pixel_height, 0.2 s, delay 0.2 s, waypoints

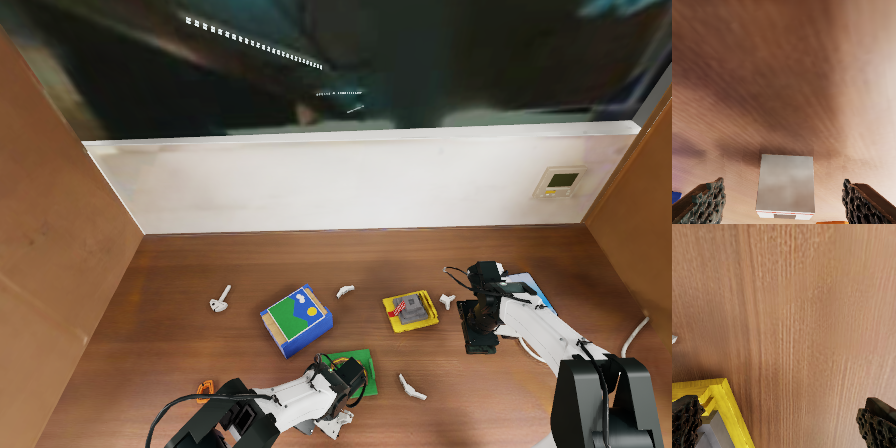R 311 795 367, 0 99 17, -1 17 -99, 74. L -121 860 225, -44 87 23, -44 1 -90, 54. Camera 882, -2 72 69, 100 3 0

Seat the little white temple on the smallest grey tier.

R468333087501500501501 L296404021499501501501
